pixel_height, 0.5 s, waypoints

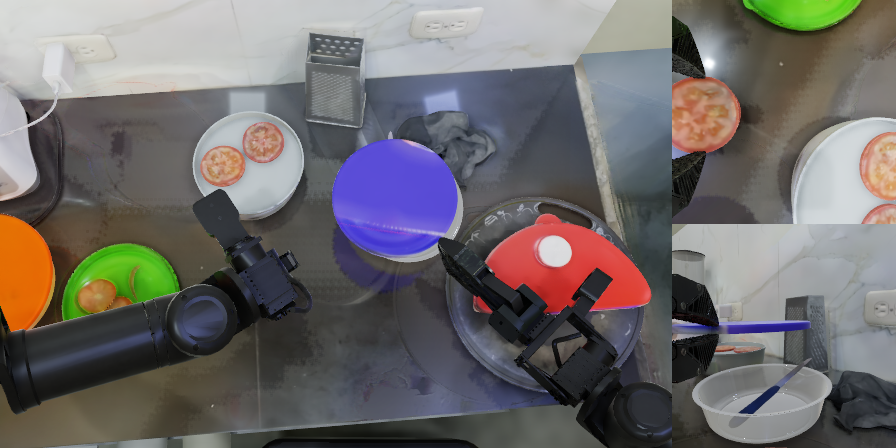R 156 889 247, -68 11 72, 7 99 -8, 9. L -123 969 213, -15 97 20, 83 1 56, 67. Camera 1022, 0 95 30, 100 0 0

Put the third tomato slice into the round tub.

R443247133500500500491 L258210082502500500498
